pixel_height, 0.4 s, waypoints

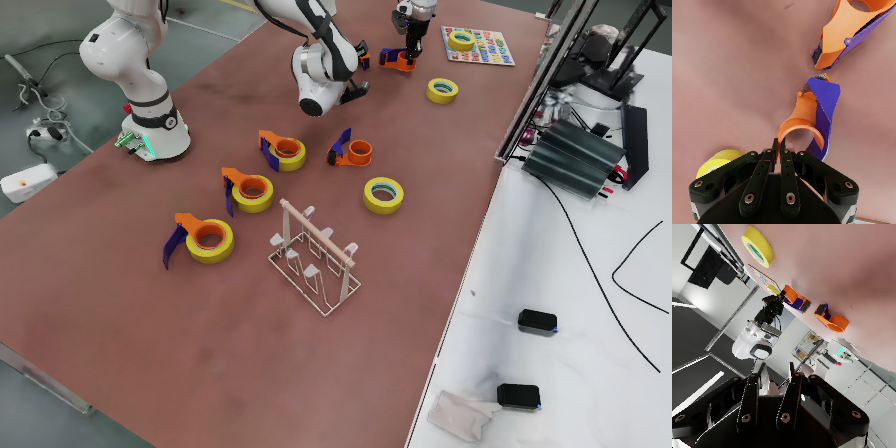R 112 637 1193, 41 0 91, -70 65 32, 42. L 344 798 1411, 0 100 0, -17 0 99, 8. Camera 873, 5 80 60, 100 -6 0

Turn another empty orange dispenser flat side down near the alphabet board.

R358047235500500500501 L408066052503514501493
